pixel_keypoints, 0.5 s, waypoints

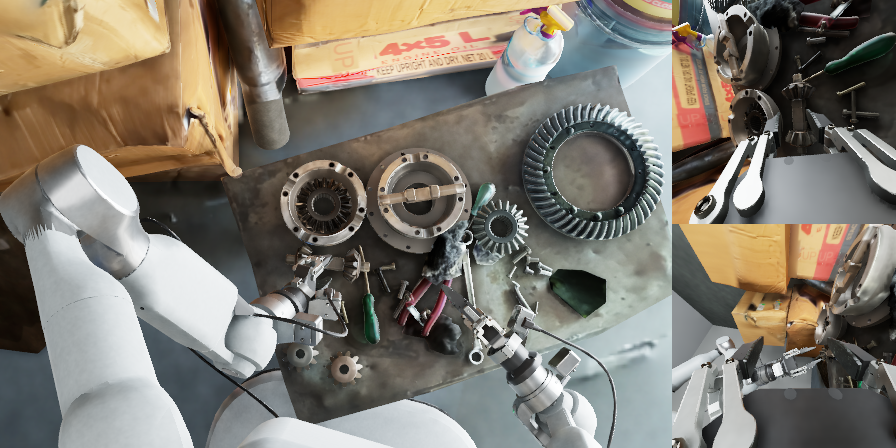R 186 110 1216, -70 -71 0, 1 -2 100, 87. L -16 79 1310, 38 -32 87, -4 93 36, 37. Camera 1399, 0 -16 -99

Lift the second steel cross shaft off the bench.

R660674500615604498606593502 L463591549490578545492533545
